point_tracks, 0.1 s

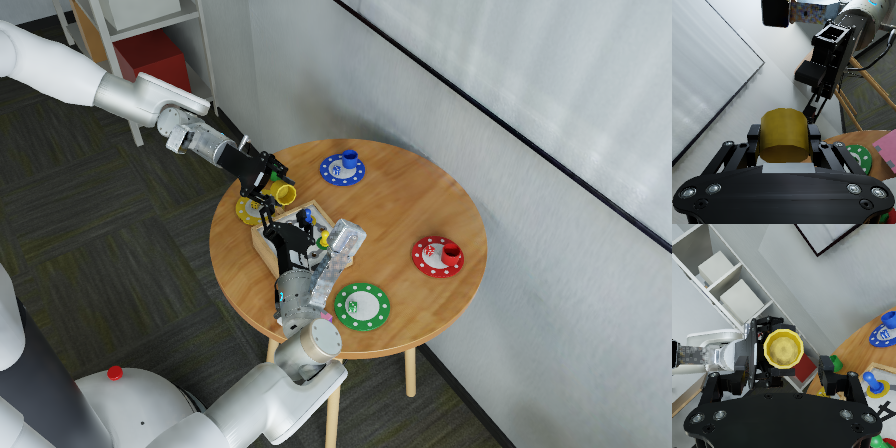R -83 -19 935, -16 -77 62, 74 32 59, 58. L -99 -60 970, 77 50 -40, -49 86 13, 36. Camera 911, 2 -66 -75
0: (294.6, 271.1, 0.860)
1: (267.7, 204.8, 0.912)
2: (304.5, 220.2, 0.958)
10: (231.9, 158.8, 1.018)
11: (271.8, 203.6, 0.974)
12: (287.1, 175.8, 0.966)

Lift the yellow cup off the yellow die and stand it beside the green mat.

0: (293.2, 262.5, 0.869)
1: (266.5, 197.4, 0.920)
2: (303.0, 212.9, 0.966)
10: (232.0, 158.8, 1.018)
11: (273.4, 200.6, 0.973)
12: (285.4, 178.8, 0.967)
